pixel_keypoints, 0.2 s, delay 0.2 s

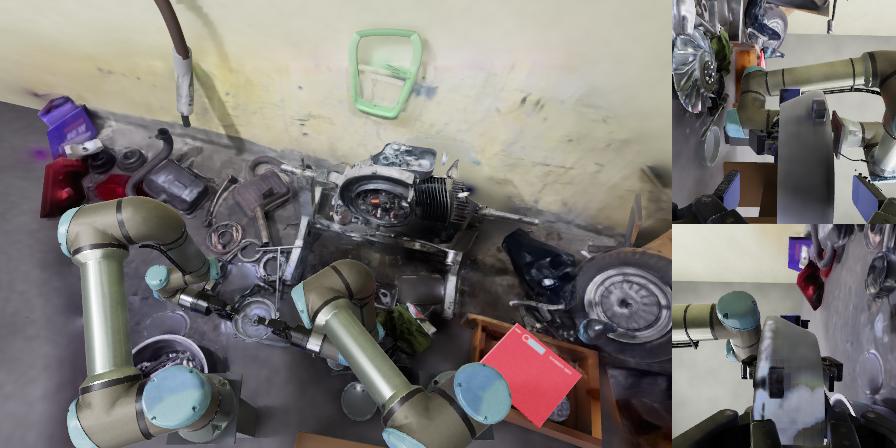R -247 331 1303, -94 -28 17, 0 51 86, 35. L -319 315 1316, 94 28 -17, 0 -53 -85, 88. Camera 1547, 0 -52 -85

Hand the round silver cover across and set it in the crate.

R462667499429647511430650488 L373620500401629500408644500
